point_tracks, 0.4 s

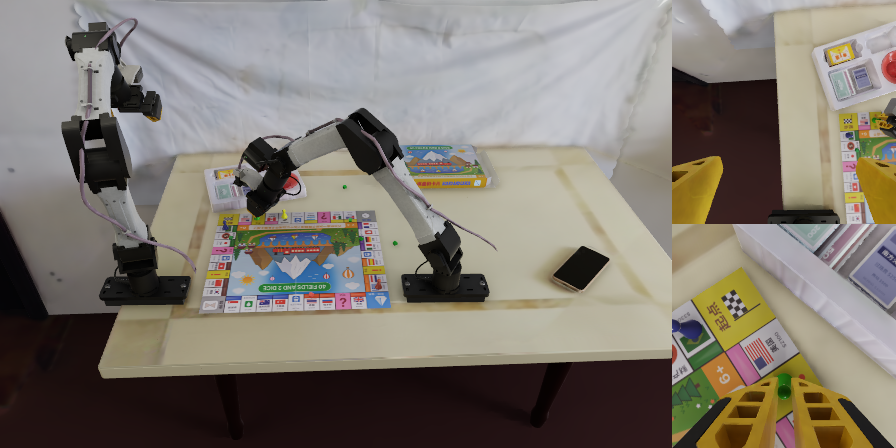R -219 -38 1499, -43 52 74, 52 -53 67, 8. L -486 -256 1295, 1 39 92, 100 1 -1, 94. Camera 923, 0 -79 -61
0: (271.4, 185.5, 1.411)
1: (253.3, 212.9, 1.490)
2: (259.6, 207.8, 1.509)
10: (112.8, 85.1, 1.185)
11: (156.0, 116.8, 1.295)
12: (108.4, 116.6, 1.296)

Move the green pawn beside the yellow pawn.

0: (272.3, 185.2, 1.412)
1: (254.5, 212.4, 1.492)
2: (260.2, 207.7, 1.509)
10: (112.8, 85.0, 1.185)
11: (156.0, 116.7, 1.295)
12: (108.4, 116.5, 1.296)
